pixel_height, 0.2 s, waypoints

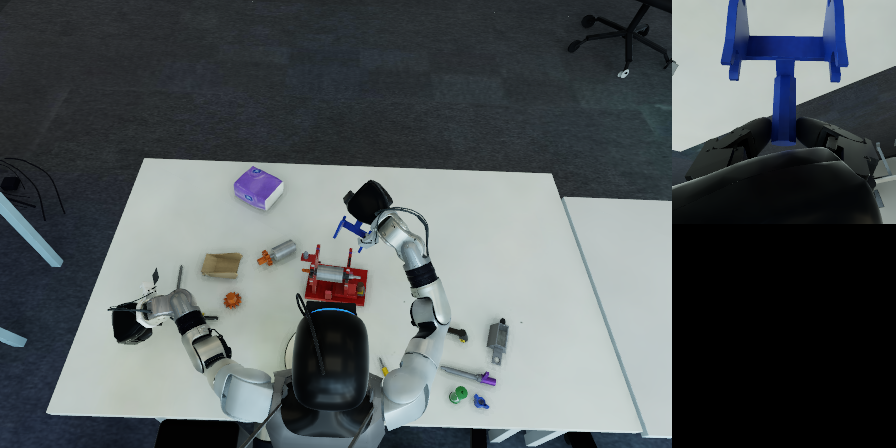R 101 799 595, 18 79 58, -87 -15 47, 18, tips -14 72 128, -14 99 126, -50 43 60. L -454 1006 385, -2 95 31, -100 1 -9, 44, tips 9 56 126, 11 109 133, 45 40 55. Camera 1053, 2 83 56, 100 -3 0

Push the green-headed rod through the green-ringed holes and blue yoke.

R354206250499485492482t500500500m500500500 L144319047500500500498t500499500
